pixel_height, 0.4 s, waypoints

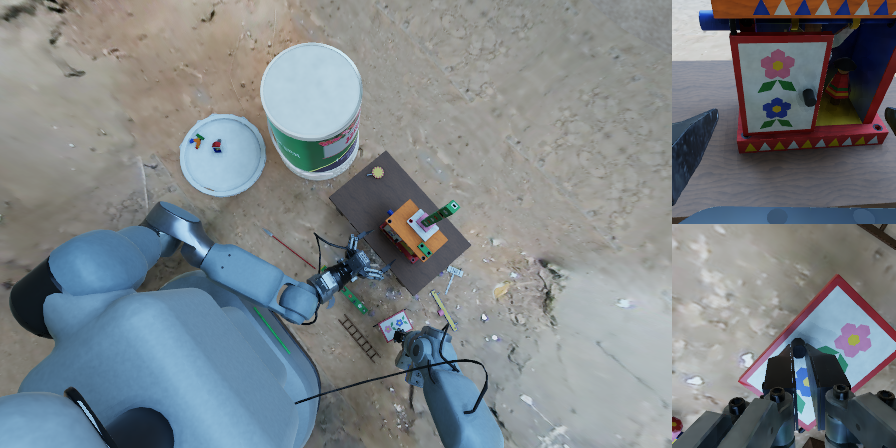R 202 1132 -184, -9 100 2, -95 -9 31, 9. L 138 977 82, 79 32 53, 57 -6 -82, 101. Camera 1205, 0 99 14, 100 0 0

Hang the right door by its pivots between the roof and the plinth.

R394344166515527540491 L385248249486520500501
